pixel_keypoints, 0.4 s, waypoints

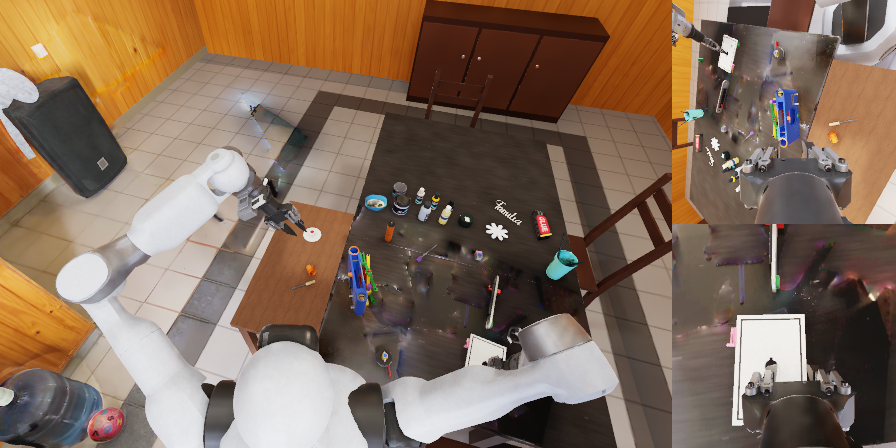R 516 466 1052, 8 43 90, 91 33 -24, 48. L -108 23 978, 49 51 71, -87 35 35, 35. Camera 1162, 2 -63 -77

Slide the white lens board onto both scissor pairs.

R675714500656715495664718505 L431481450449517461468507454
